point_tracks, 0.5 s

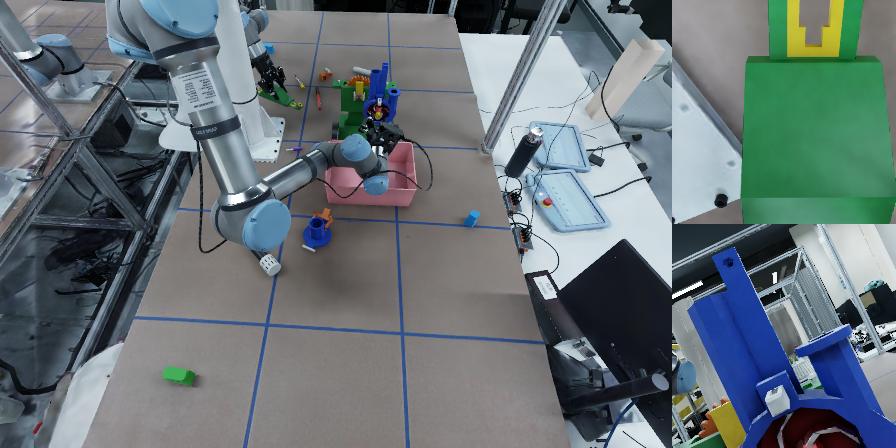R 148 -371 1225, 9 -82 56, 89 31 32, 46. L -240 -560 1498, 42 71 56, 52 -70 49, 53. Camera 1012, 0 -57 -82
0: (377.2, 142.5, 1.157)
1: (369.8, 115.3, 1.214)
2: (385.7, 122.9, 1.235)
10: (265.7, 67.6, 1.430)
11: (285.6, 90.1, 1.516)
12: (275.5, 98.8, 1.480)

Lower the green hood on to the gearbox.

0: (377.1, 142.5, 1.158)
1: (369.9, 115.3, 1.215)
2: (385.6, 122.8, 1.235)
10: (266.9, 66.0, 1.423)
11: (284.1, 90.9, 1.499)
12: (279.5, 94.9, 1.483)
